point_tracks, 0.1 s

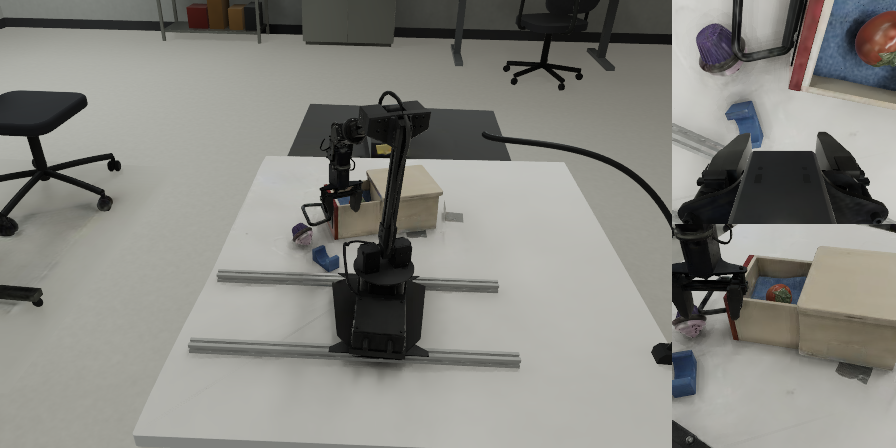R 13 -35 1235, 0 90 44, 90 -19 39, 52. Camera 725, 0 -85 -52
0: (341.9, 155.3, 1.182)
1: (327.0, 210.9, 1.221)
2: (356.5, 204.8, 1.249)

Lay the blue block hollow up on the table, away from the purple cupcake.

0: (333.9, 168.3, 1.166)
1: (319.8, 224.1, 1.207)
2: (348.7, 216.2, 1.238)
